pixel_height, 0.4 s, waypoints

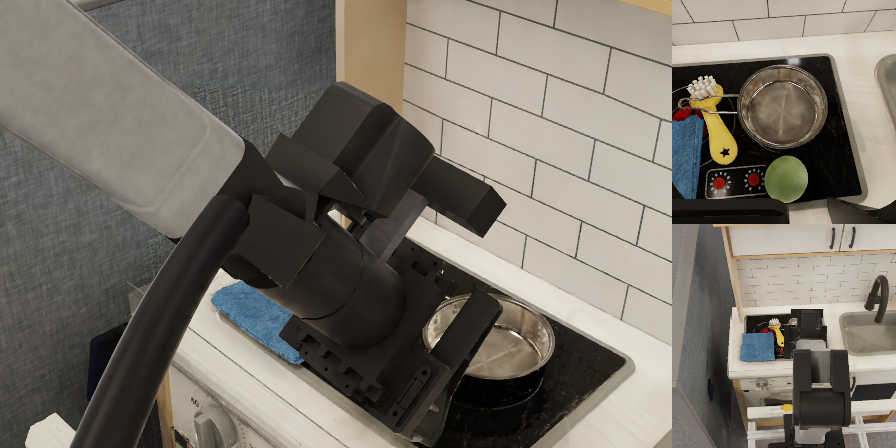R 37 472 489, 49 77 41, 64 0 -77, 74. Camera 502, 0 55 83, 100 0 0

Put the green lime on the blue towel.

R416389025506500493494
